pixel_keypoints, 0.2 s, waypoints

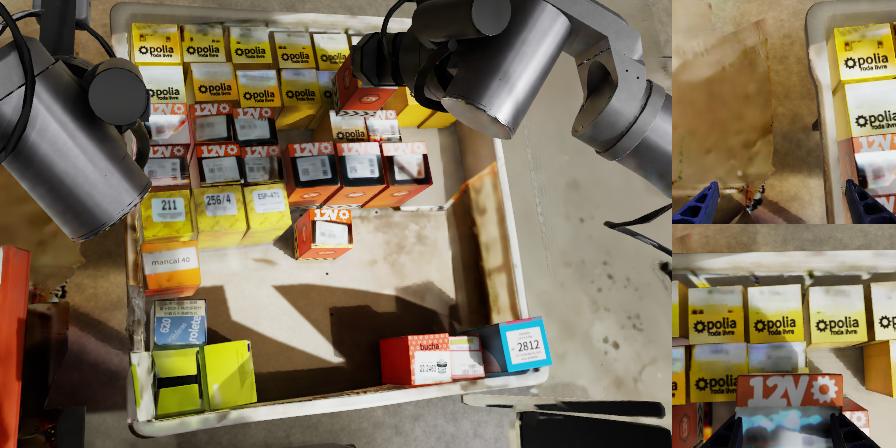R 47 -193 777, -35 -26 90, 94 -8 35, 46. L -265 -138 661, -29 -34 89, 95 0 31, 70. Camera 845, 31 -24 -92

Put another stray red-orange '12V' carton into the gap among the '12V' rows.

R538304440472292449519290447 L236332500289304499200296501
